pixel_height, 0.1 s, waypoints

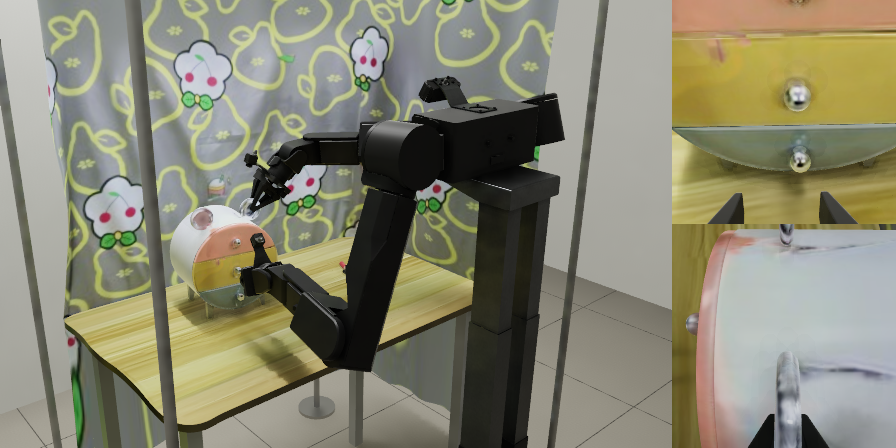R -213 612 1809, -60 72 -36, -52 -1 85, 10. L -211 739 1637, -51 36 78, 84 3 53, 32. Camera 878, 0 34 94, 100 0 0

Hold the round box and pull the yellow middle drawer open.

R254208263500499498495 L246274142502500498502
